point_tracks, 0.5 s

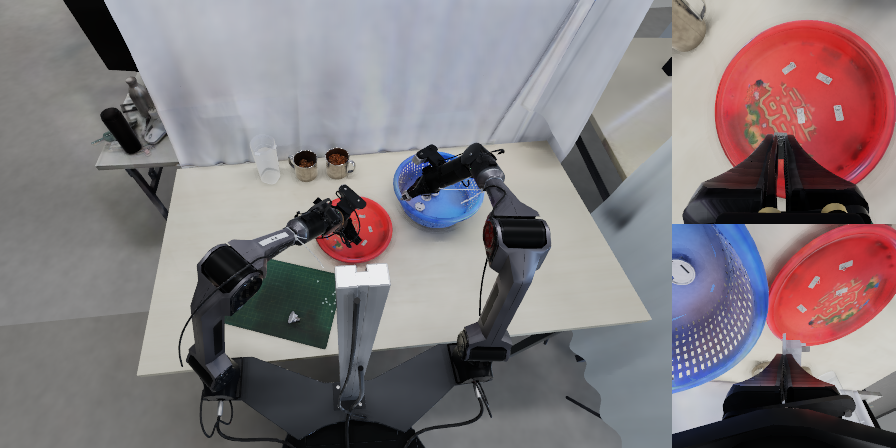R 217 -94 998, -51 26 82, -70 42 -57, 1. L 19 -8 998, 20 1 98, 71 69 -15, 8. Camera 972, 0 -53 -85
0: (444.6, 175.3, 0.900)
1: (414.4, 189.6, 1.004)
2: (410.0, 192.4, 0.992)
10: (334.1, 220.4, 0.880)
11: (346.2, 224.7, 0.996)
12: (339.2, 217.9, 1.000)

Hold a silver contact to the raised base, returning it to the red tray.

0: (455.8, 174.1, 0.927)
1: (432.2, 189.2, 1.039)
2: (427.5, 191.8, 1.031)
10: (336.3, 220.5, 0.913)
11: (345.7, 230.4, 1.027)
12: (340.6, 226.2, 1.031)
